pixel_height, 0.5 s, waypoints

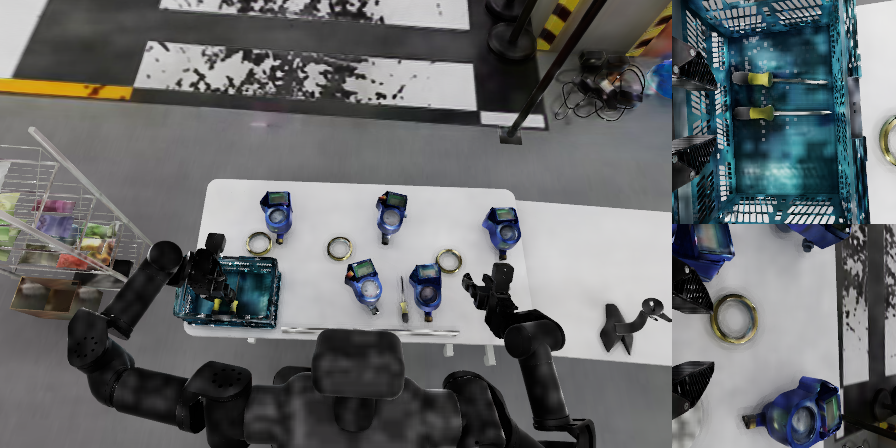R 467 1269 366, 4 75 66, 100 0 -7, 43. L -327 1266 298, 0 100 -7, 99 0 -11, 42. Camera 1450, 2 92 40, 100 -2 0

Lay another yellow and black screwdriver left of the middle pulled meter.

R476278180500500500501 L232310024499499500501
